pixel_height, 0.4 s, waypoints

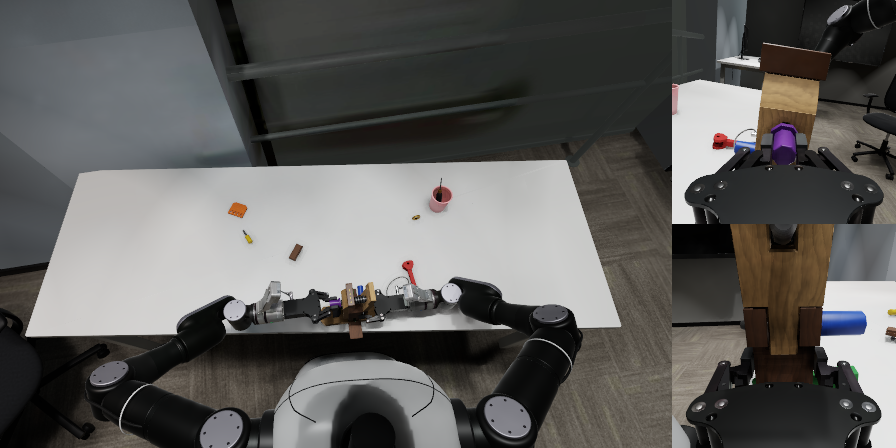R 50 1085 248, -99 0 -11, -11 2 99, 48. L -28 998 239, 99 -1 12, 12 -15 -98, 18. Camera 1159, -2 90 43, 100 2 0

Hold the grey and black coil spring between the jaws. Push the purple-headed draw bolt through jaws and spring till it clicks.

R361307075500500500457 L336304160500500500482
